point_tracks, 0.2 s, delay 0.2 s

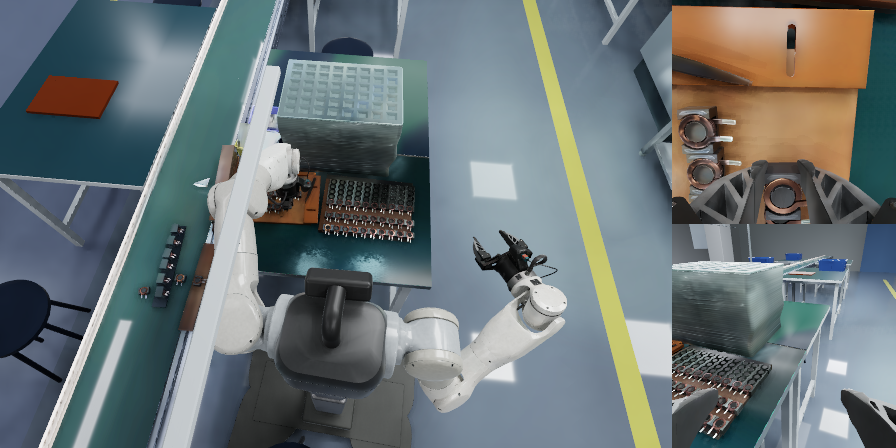R 435 41 1114, -27 -68 68, 96 -23 15, 82. L -169 -73 1404, -2 49 87, -2 87 -49, 21. Camera 1243, 2 -49 -87
0: (512.1, 270.3, 1.033)
1: (471.6, 242.7, 1.106)
2: (503.8, 234.3, 1.122)
10: (285.9, 184.4, 1.299)
11: (288.6, 208.5, 1.394)
12: (289.5, 198.9, 1.414)

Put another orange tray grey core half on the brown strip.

10: (270.7, 189.4, 1.255)
11: (275.6, 212.4, 1.353)
12: (274.7, 205.3, 1.367)
